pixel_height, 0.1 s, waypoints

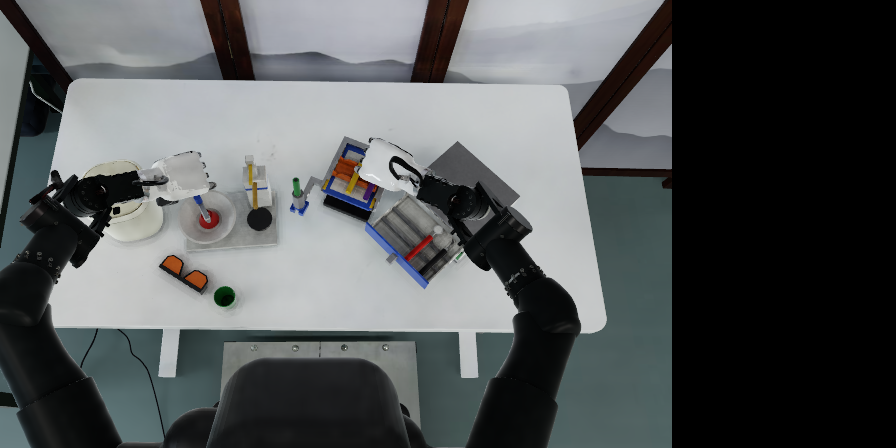R 94 1022 500, -16 98 8, -90 -18 39, 20, tips -55 127 175, -62 173 194, -61 125 142, -81 131 131, -100 135 121. L -277 1020 457, 1 100 0, 92 0 40, 63, tips 43 97 194, 49 185 206, 49 121 147, 71 121 140, 92 120 134. Camera 1165, 1 93 36, 100 -1 0

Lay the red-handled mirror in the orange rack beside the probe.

R377176143500500500506t500500500i500499500m500500500 L192195144500500500503t500500500i500499500
